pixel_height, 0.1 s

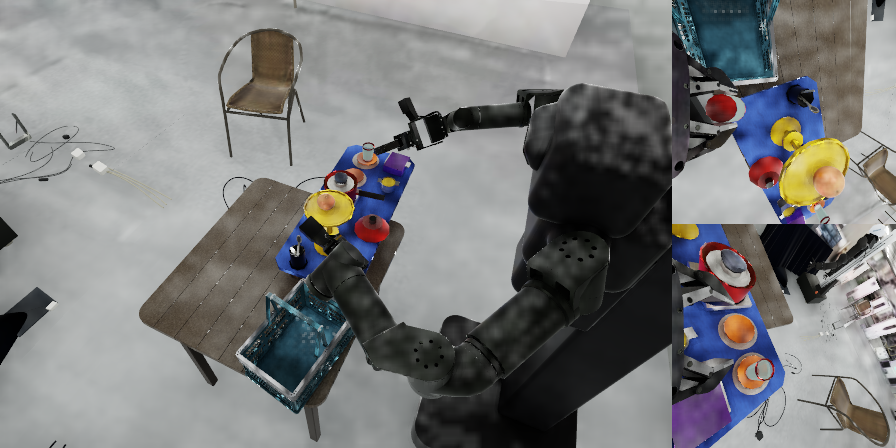R 162 917 1156, -74 61 28, 57 35 74, 70. L -3 905 639, -10 87 48, 68 -29 67, 38. Camera 1192, 0 75 66, 100 0 0

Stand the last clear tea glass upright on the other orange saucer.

R386154274493500509501 L343259304511500496462
